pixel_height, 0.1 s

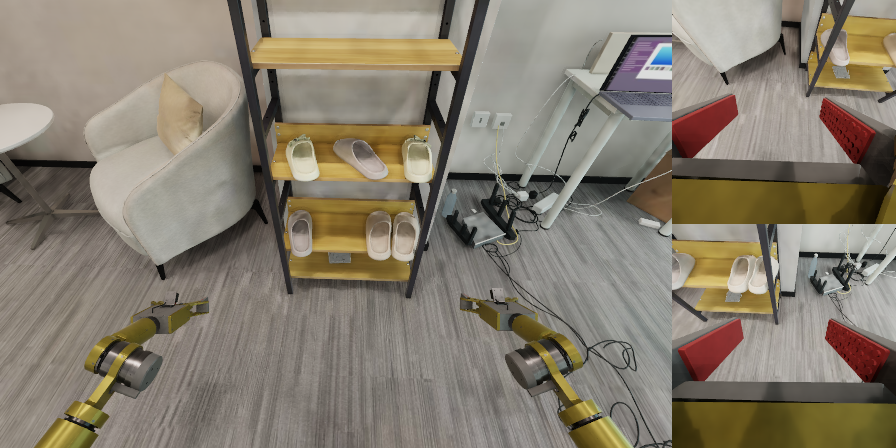R 410 791 508, 0 66 75, 100 0 0, 83. L -414 803 502, 0 67 74, 100 -1 1, 83. Base. Camera 1341, 0 70 71, 100 0 0

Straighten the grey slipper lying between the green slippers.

R476295555497498499495 L191301537500500500500 B500500498
